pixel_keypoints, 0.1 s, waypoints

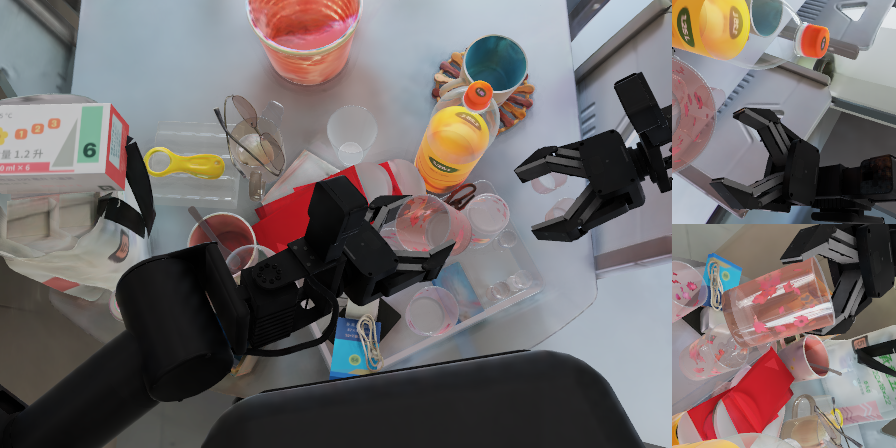R 236 -25 715, -83 34 43, -6 -84 54, 78. L 103 4 670, 81 -35 47, 56 68 -47, 67. Camera 898, 0 -23 -97

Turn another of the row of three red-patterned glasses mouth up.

R796411500704521502684418504 L509557499612534509572468498
